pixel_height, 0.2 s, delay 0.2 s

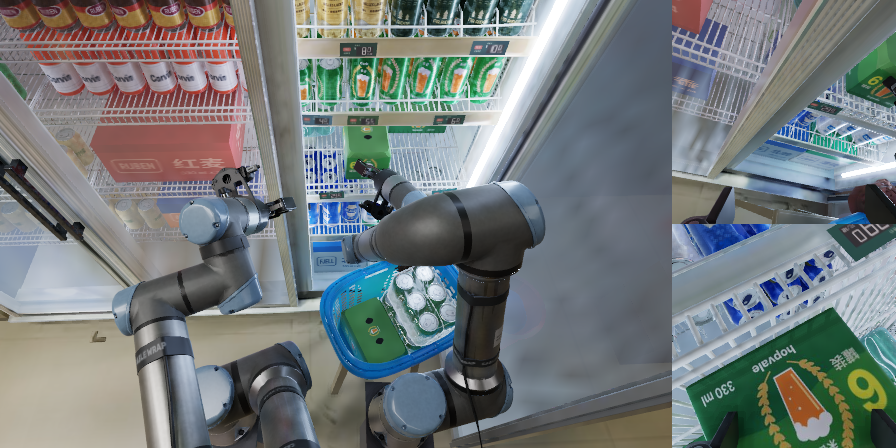R 124 923 800, -30 46 84, -86 -51 -4, 88. L -131 775 523, 22 79 58, 91 -39 18, 87. Camera 984, 2 84 54, 100 -2 0

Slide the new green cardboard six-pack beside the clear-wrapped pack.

R368153064501499500500 L272214209500500500499
